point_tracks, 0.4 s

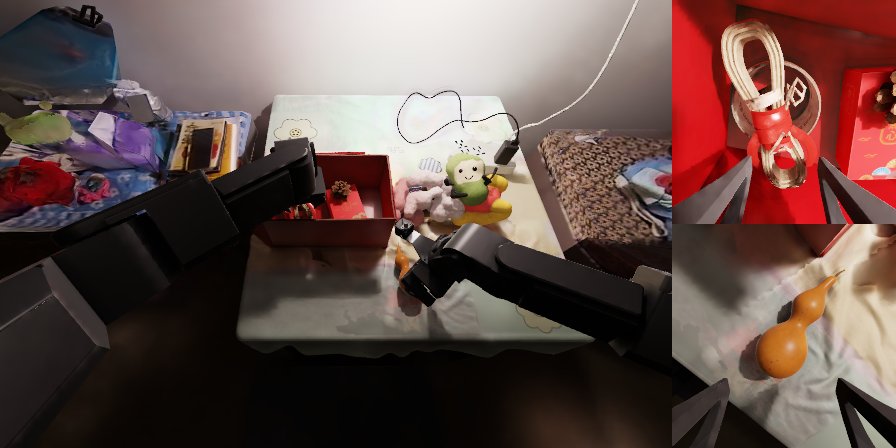R 174 105 599, -13 39 91, 70 -62 36, 82. L -76 -41 671, -2 45 89, 98 -16 10, 51. Base. Camera 653, 1 -50 -87
0: (451.8, 259.5, 0.489)
1: (407.4, 294.2, 0.580)
2: (437.6, 259.3, 0.617)
10: (296.6, 173.4, 0.564)
11: (317.7, 203.2, 0.674)
12: (286.2, 208.2, 0.667)
base: (0.000, 0.000, 0.000)

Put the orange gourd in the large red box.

0: (450.6, 260.1, 0.500)
1: (406.4, 294.0, 0.591)
2: (436.3, 258.9, 0.628)
10: (296.8, 167.2, 0.556)
11: (317.9, 197.8, 0.667)
12: (285.9, 203.3, 0.659)
